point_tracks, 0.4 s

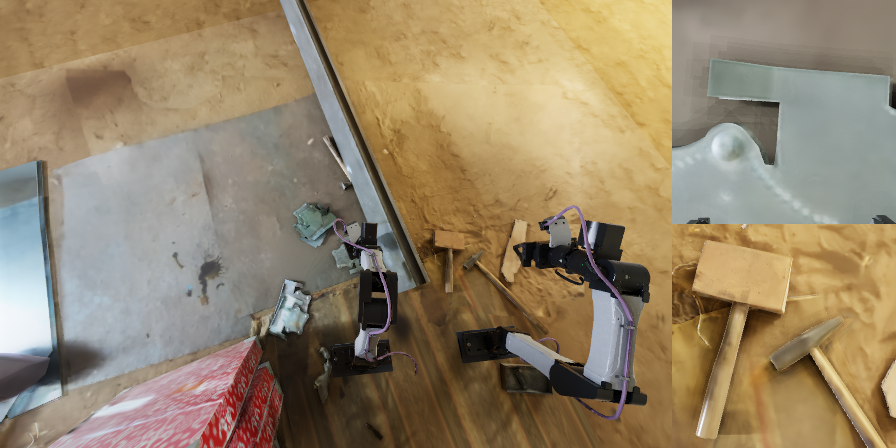R 562 66 804, -4 -16 99, 100 -9 3, 90. L 69 82 1145, -24 -7 97, 90 -39 20, 42. Camera 1204, 0 -30 -95
0: (569.5, 258.8, 0.685)
1: (514.5, 248.9, 0.802)
2: (552.0, 245.3, 0.805)
10: (362.9, 248.7, 1.029)
11: (359.6, 241.1, 1.151)
12: (346.2, 247.2, 1.139)

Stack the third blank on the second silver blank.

0: (569.5, 258.9, 0.685)
1: (514.5, 249.0, 0.802)
2: (552.0, 245.4, 0.805)
10: (356.9, 233.4, 1.035)
11: (352.3, 228.3, 1.157)
12: (339.6, 235.4, 1.141)
